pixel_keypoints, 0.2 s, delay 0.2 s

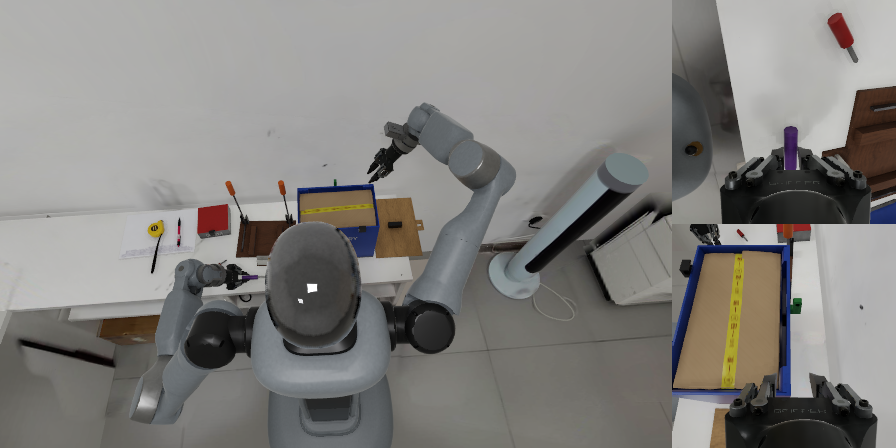R 121 -169 1283, -49 46 74, -7 -86 50, 39. L -341 207 1384, 34 16 93, -5 -98 19, 17. Camera 1323, 0 -50 -87

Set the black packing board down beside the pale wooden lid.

R553399499534437501533421497 L391575485411573485412581487
